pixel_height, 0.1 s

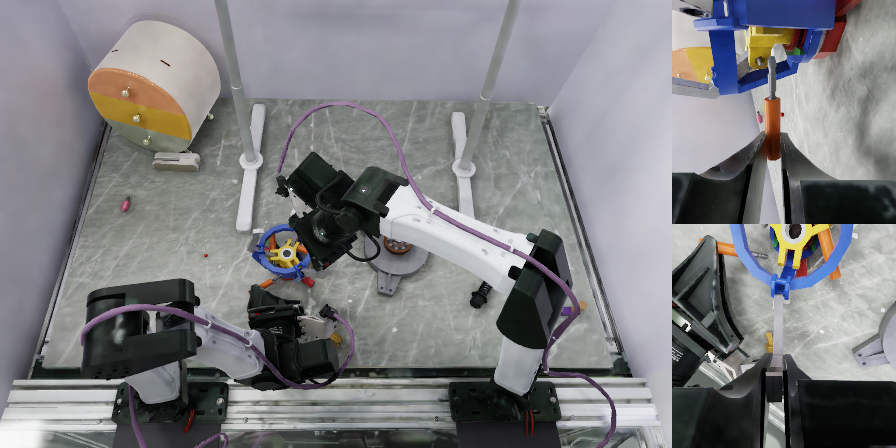R -4 783 386, -37 91 18, 71 15 69, 9. L -115 892 367, -8 28 96, 16 95 -27, 11. Camera 954, 3 86 51, 100 -4 0

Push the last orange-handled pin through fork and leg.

R318259173500500500491 L260293062500500500489
